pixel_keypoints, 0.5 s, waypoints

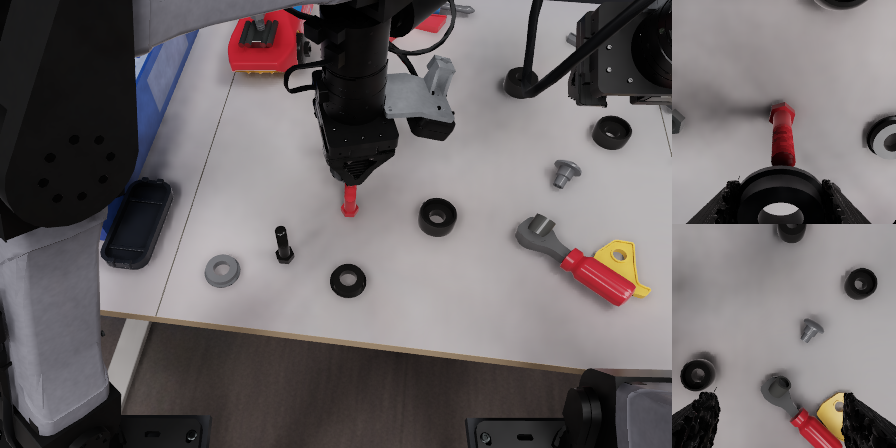R 238 -119 468, 3 3 100, 100 2 -3, 61. L 16 -66 586, 0 54 84, 18 83 -53, 39. Camera 555, -1 -53 -85

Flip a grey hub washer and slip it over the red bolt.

R859214500725292500825296500 L518303526518432541515411505
